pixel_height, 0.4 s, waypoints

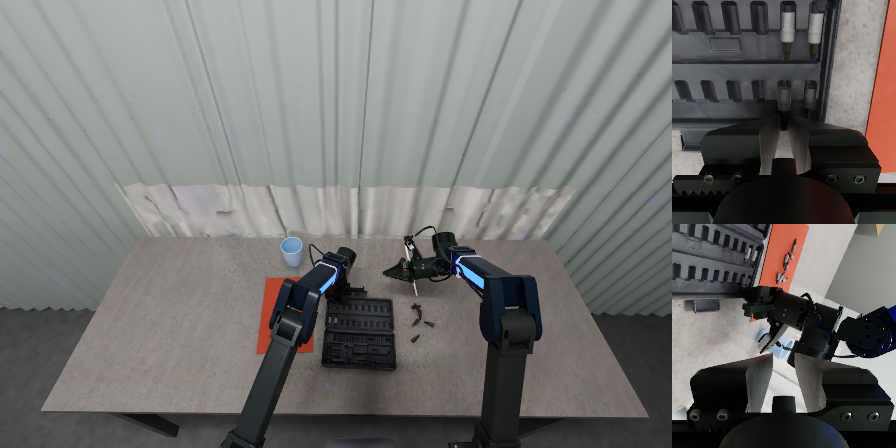R 158 803 517, -88 46 14, -48 -82 -31, 21. L 9 984 534, 2 99 11, -100 2 7, 6. Camera 1016, 0 74 67, 100 0 0

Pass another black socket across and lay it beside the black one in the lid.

R388274213500500500501 L338298031501500502494
